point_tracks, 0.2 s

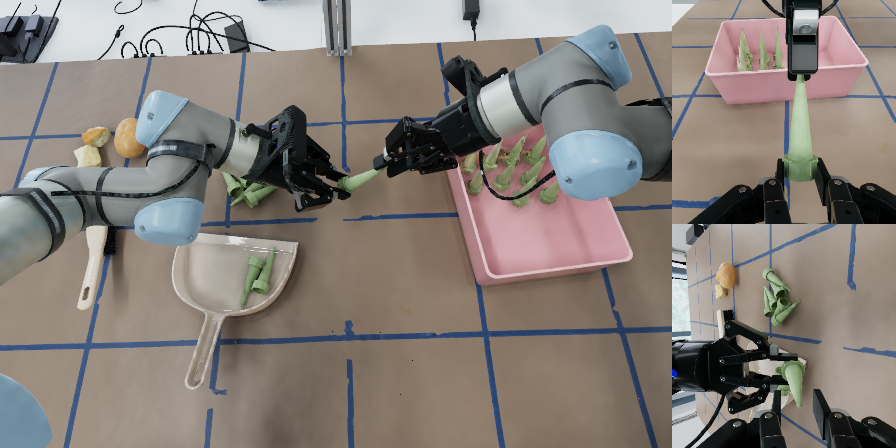R 81 -92 680, -72 30 63, 70 28 66, 32. L 10 -64 737, 79 23 57, 3 91 -42, 30. Camera 797, -5 -41 -91
0: (455.1, 132.3, 0.605)
1: (376.8, 159.3, 0.663)
2: (397.1, 171.6, 0.697)
10: (281.6, 164.5, 0.668)
11: (342.6, 199.5, 0.726)
12: (341.5, 173.9, 0.747)

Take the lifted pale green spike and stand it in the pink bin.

0: (439.7, 141.1, 0.621)
1: (365.4, 167.0, 0.680)
2: (384.6, 178.0, 0.712)
10: (281.6, 164.6, 0.668)
11: (342.3, 191.7, 0.733)
12: (341.8, 181.5, 0.741)
